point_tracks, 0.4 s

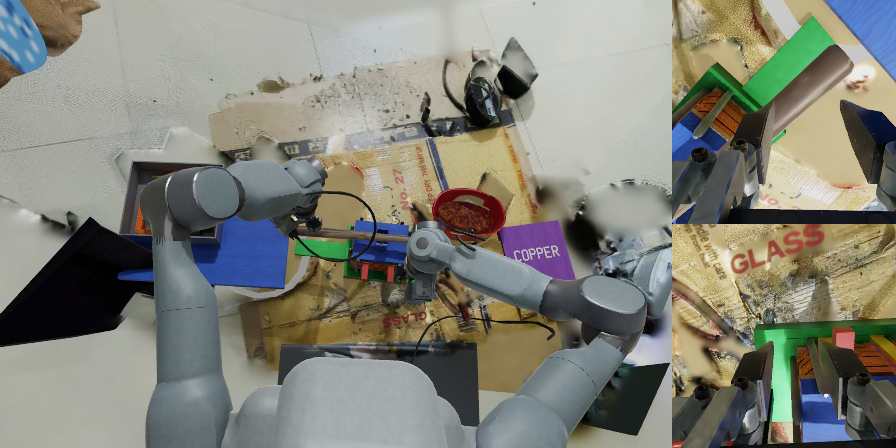R 193 153 1365, -2 33 95, -99 -10 2, 31. L -75 8 1377, 1 32 95, -67 -70 24, 43. Camera 1518, 1 -33 -95
0: (416.6, 271.3, 1.252)
1: (418.8, 283.2, 1.365)
2: (399.4, 281.2, 1.365)
10: (304.7, 211.4, 1.263)
11: (300.0, 218.7, 1.384)
12: (315.4, 235.3, 1.369)

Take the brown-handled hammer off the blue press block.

0: (418.8, 271.6, 1.252)
1: (421.1, 283.5, 1.365)
2: (401.3, 281.4, 1.366)
10: (329.9, 211.9, 1.249)
11: (328.9, 216.7, 1.373)
12: (336.9, 238.4, 1.352)
